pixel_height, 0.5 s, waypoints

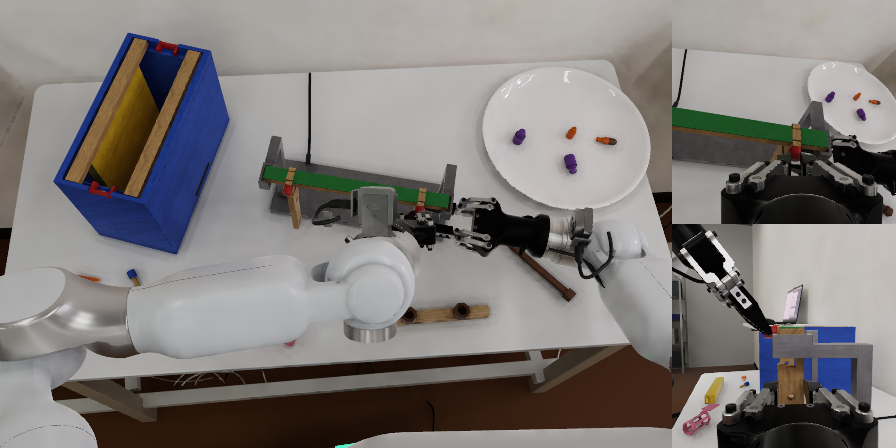R 137 924 423, -98 0 19, 19 -1 98, 30. L 121 863 397, 34 73 59, 94 -30 -17, 13. Camera 1081, 0 91 40, 100 0 0

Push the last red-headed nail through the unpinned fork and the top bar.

R423217154500500499470 L418211222500499501487
